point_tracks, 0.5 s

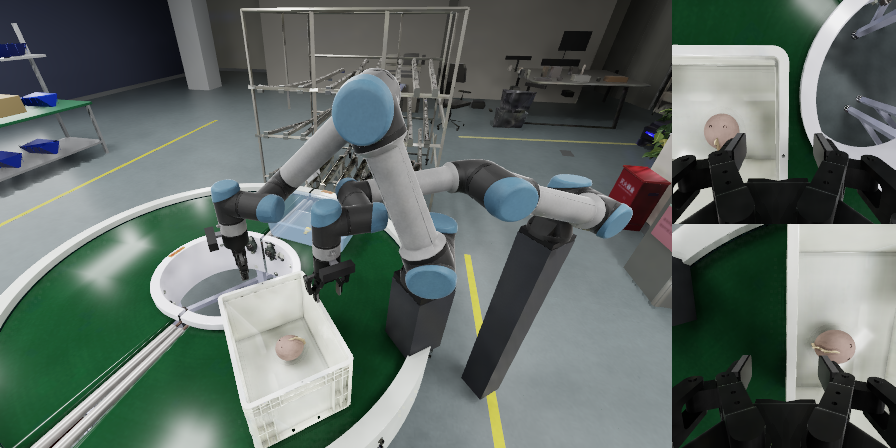R -24 206 925, 0 83 55, -90 24 -36, 60. L -299 146 1003, 0 83 55, -43 -50 75, 60. Camera 991, 0 -84 -55
0: (327.0, 262.7, 0.859)
1: (340.0, 289.5, 0.940)
2: (315.4, 298.2, 0.911)
10: (235.9, 239.4, 0.936)
11: (240.0, 262.3, 1.033)
12: (245.3, 277.5, 0.973)

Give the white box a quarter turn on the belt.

done
